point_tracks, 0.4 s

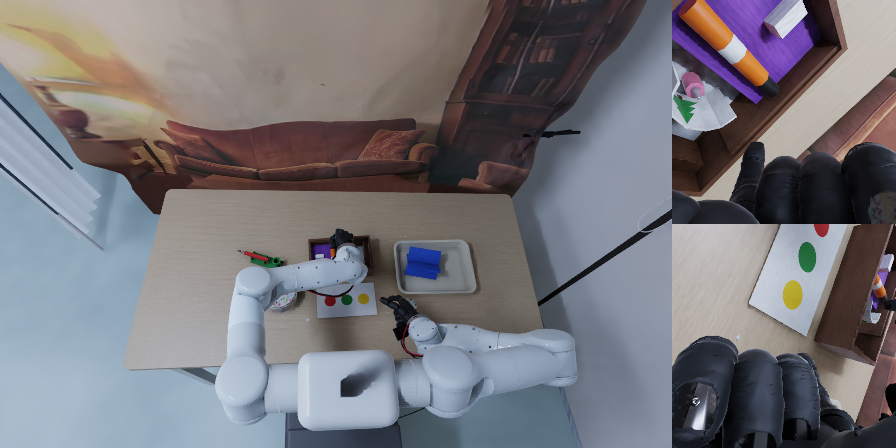R 169 297 1313, -83 -37 42, -41 -11 -91, 81, tips -25 -100 197, -19 -202 203, -5 -135 119, 4 -134 105, 26 -135 103. L 20 101 1445, 0 50 87, -7 -87 50, 74, tips -12 109 199, -2 202 200, -2 143 106, 14 142 90, 39 133 86. Camera 1410, 0 -50 -87
0: (415.5, 324.9, 1.263)
1: (388.2, 307.1, 1.359)
2: (379.8, 309.9, 1.268)
3: (-0.025, -0.100, 0.197)
4: (-0.019, -0.202, 0.203)
5: (-0.005, -0.135, 0.119)
6: (0.004, -0.134, 0.105)
7: (0.026, -0.135, 0.103)
10: (341.3, 235.6, 1.341)
11: (340.1, 239.4, 1.469)
12: (342.1, 261.4, 1.422)
13: (-0.012, 0.109, 0.199)
14: (-0.002, 0.202, 0.200)
15: (-0.002, 0.143, 0.106)
16: (0.014, 0.142, 0.090)
17: (0.039, 0.133, 0.086)

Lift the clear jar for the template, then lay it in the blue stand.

0: (425.5, 321.1, 1.274)
1: (397.1, 303.5, 1.367)
2: (387.7, 313.8, 1.280)
5: (-0.006, -0.136, 0.119)
10: (341.3, 235.8, 1.341)
11: (340.1, 239.4, 1.469)
12: (342.1, 261.9, 1.421)
